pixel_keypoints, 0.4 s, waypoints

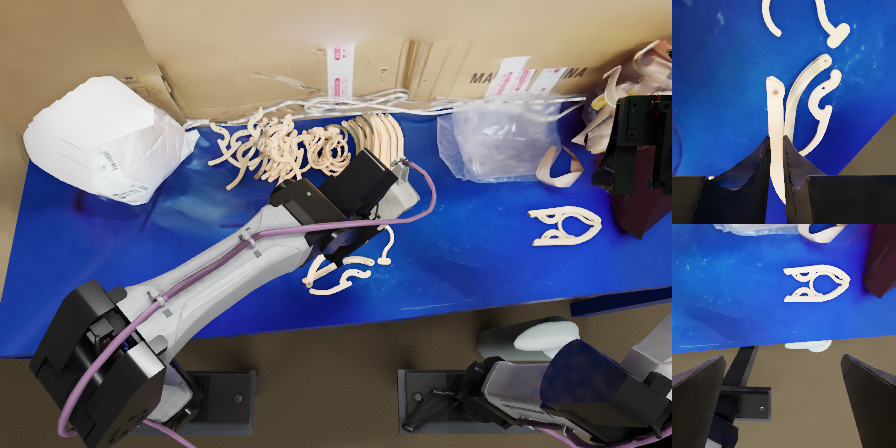R 358 -60 553, -3 -19 98, 100 -2 2, 87. L 8 30 746, 27 7 96, 56 80 -22, 8. Camera 811, 0 -28 -96

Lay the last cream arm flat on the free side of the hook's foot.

R871441500756426500839423500 L557504503578549488579529487
